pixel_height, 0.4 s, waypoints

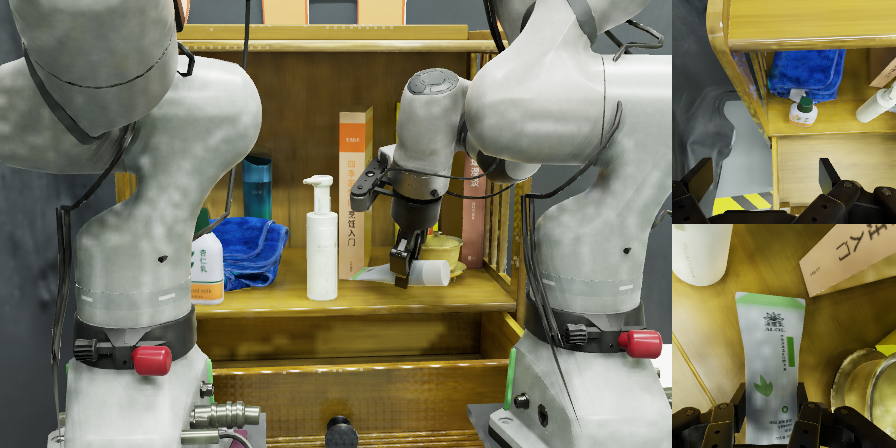R 115 374 1327, -6 90 42, 39 -37 84, 43. L -275 25 1143, -4 87 48, 100 2 4, 88. Camera 416, 0 22 98, 100 0 0

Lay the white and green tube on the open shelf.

R402280026501500501461
